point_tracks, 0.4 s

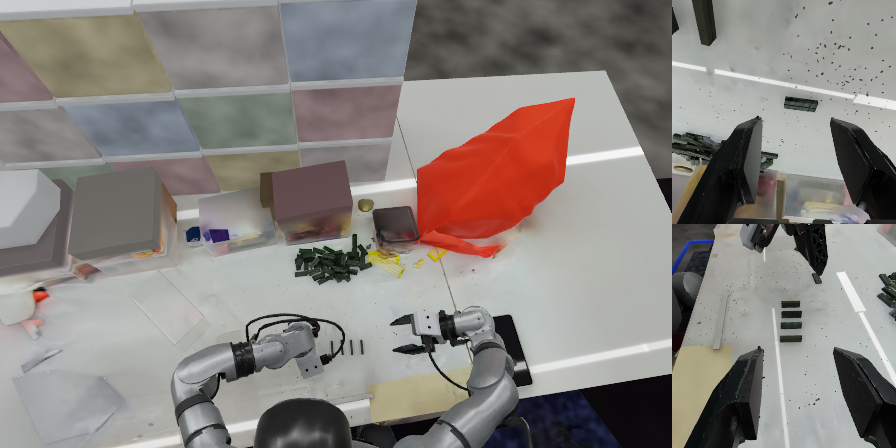R 131 245 940, -88 27 40, -6 -88 46, 49. L -79 244 1001, -4 12 99, -94 33 -7, 49. Camera 1046, -1 -45 -90
0: (450.5, 327.1, 0.893)
1: (398.3, 353.1, 0.924)
2: (394.2, 321.2, 0.956)
10: (299.4, 336.8, 0.882)
11: (287.7, 334.7, 0.998)
12: (315.9, 324.5, 1.003)

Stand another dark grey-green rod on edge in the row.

0: (450.4, 327.1, 0.893)
1: (398.3, 353.4, 0.924)
2: (394.1, 320.9, 0.957)
10: (300.8, 340.0, 0.893)
11: (284.4, 329.6, 1.008)
12: (313.9, 322.9, 1.016)
